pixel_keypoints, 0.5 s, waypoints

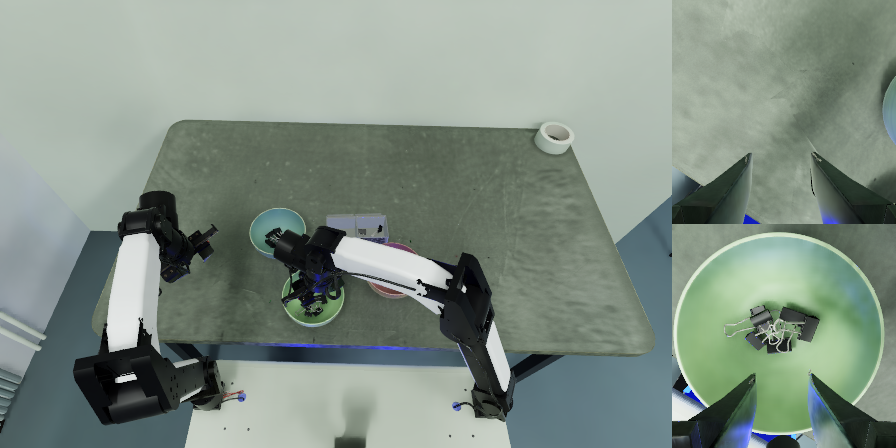R -42 161 882, -7 50 87, 84 -44 32, 29. L -310 90 854, 0 35 94, 76 -61 23, 35. Camera 922, 1 -56 -83

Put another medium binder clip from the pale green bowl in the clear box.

R483575500474619496489591506 L339537500370550499351572501
